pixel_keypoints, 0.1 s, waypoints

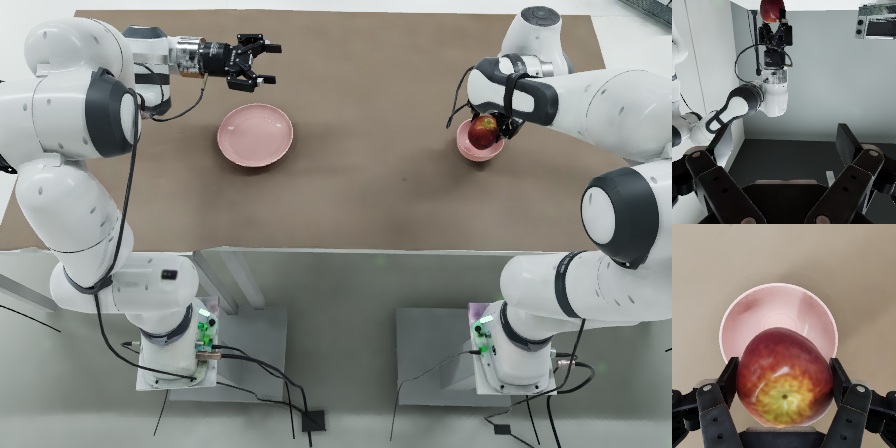R 368 -231 1152, 0 40 91, 66 69 -30, 72. L -128 -358 1052, 100 8 -3, 9 -91 41, 86. Camera 1045, 0 -42 -91

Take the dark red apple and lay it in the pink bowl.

R661317519638355512654374522 L391257501447234502440292499
